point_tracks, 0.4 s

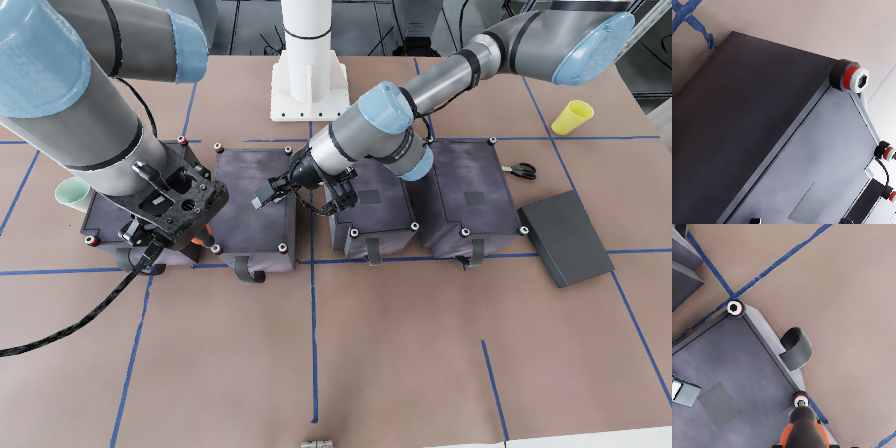R -231 1 448, -8 38 92, -55 76 -36, 34. L -143 -50 581, -73 39 56, -47 31 -83, 56. Camera 705, 5 -41 -91
0: (152.8, 187.3, 0.337)
1: (203.8, 212.3, 0.458)
2: (179.3, 237.6, 0.438)
10: (305.9, 171.3, 0.514)
11: (254.3, 204.6, 0.550)
12: (278.8, 196.0, 0.613)

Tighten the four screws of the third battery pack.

0: (154.3, 189.9, 0.341)
1: (201.1, 219.9, 0.457)
2: (185.1, 231.8, 0.447)
10: (306.6, 172.3, 0.517)
11: (255.7, 205.6, 0.554)
12: (280.0, 196.7, 0.616)
